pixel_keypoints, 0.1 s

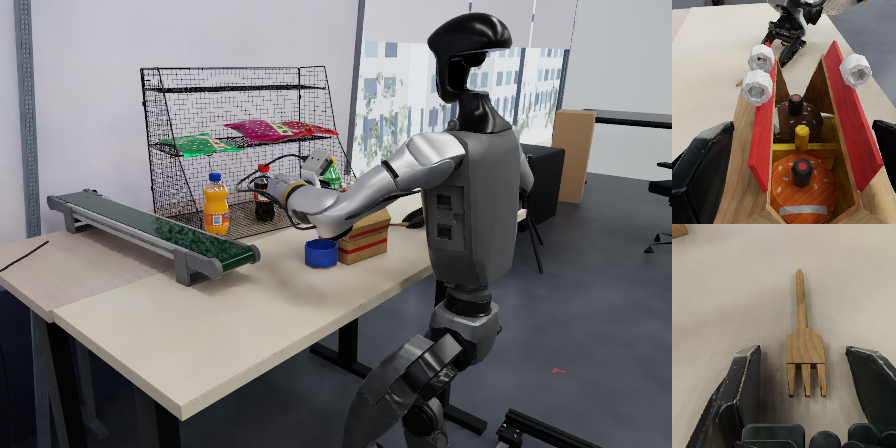R 196 -3 1388, -91 41 3, -11 -31 94, 46. L 13 -61 1131, 70 4 71, 68 25 -69, 71. Camera 443, 1 -95 -32

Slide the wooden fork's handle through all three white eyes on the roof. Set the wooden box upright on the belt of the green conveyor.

R612472499574504502569495497 L465452500522466497492452502
